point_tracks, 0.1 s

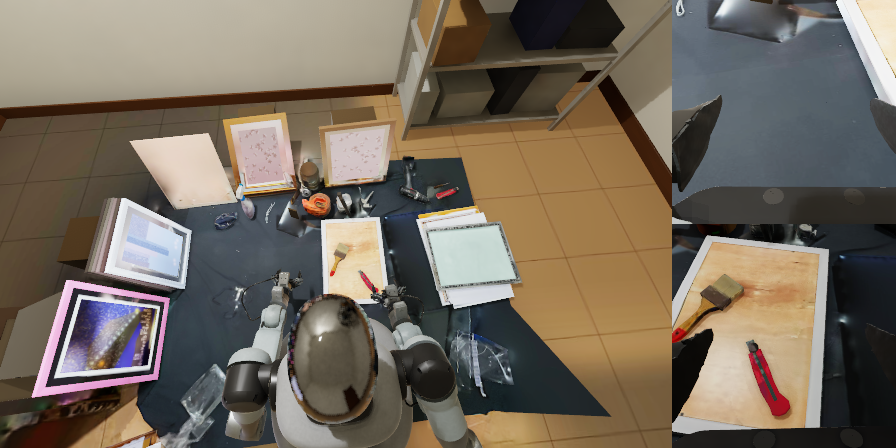R 207 251 1245, -16 -50 85, 98 -21 6, 92. L -225 224 1397, 8 -52 85, 100 9 -5, 92. Camera 1523, -1 -39 -92
0: (391.7, 300.7, 1.143)
1: (370.6, 283.5, 1.242)
2: (395.1, 278.0, 1.248)
10: (284.8, 286.2, 1.295)
11: (301.8, 270.2, 1.394)
12: (279.4, 268.1, 1.399)

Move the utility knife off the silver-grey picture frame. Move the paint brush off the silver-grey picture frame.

0: (391.3, 300.1, 1.148)
1: (370.1, 284.0, 1.248)
2: (394.5, 278.0, 1.255)
10: (286.5, 285.3, 1.295)
11: (303.6, 270.0, 1.395)
12: (281.3, 267.7, 1.401)
